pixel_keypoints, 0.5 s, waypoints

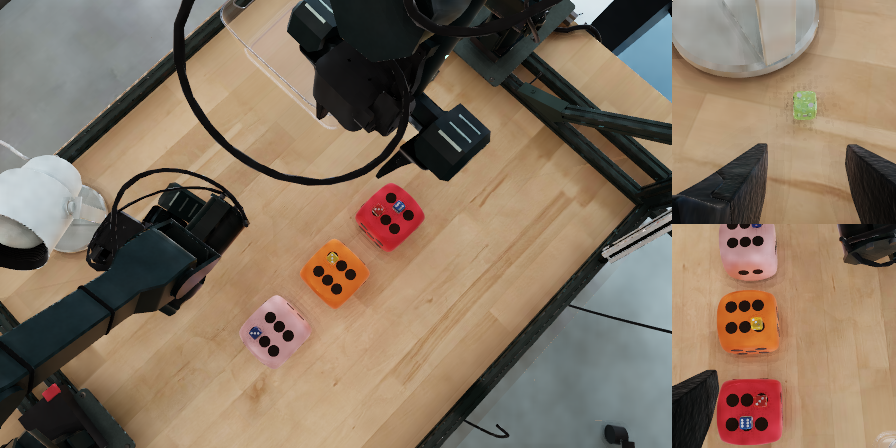R 19 -83 413, -35 49 80, -69 -71 14, 79. L -299 16 661, -61 -25 75, 53 -84 15, 33. Camera 705, 0 -15 -99

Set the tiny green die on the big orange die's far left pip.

R582214500557427499482318501 L321527565307474553287520555
